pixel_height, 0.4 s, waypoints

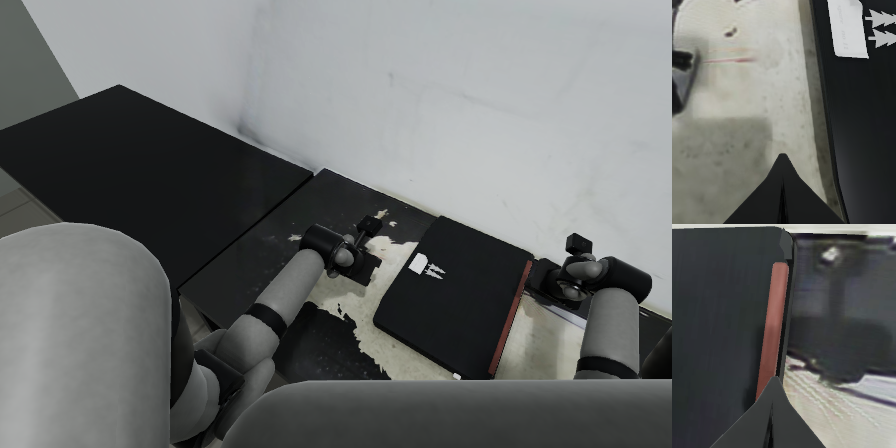R 450 645 417, 4 83 56, 86 26 -45, 0. L 75 647 452, 49 81 31, 75 -21 -62, 0. Base. Camera 708, 0 73 68, 100 1 0

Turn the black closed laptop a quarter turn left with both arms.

R538284063499502501500 L373273059498502499500 B500500500
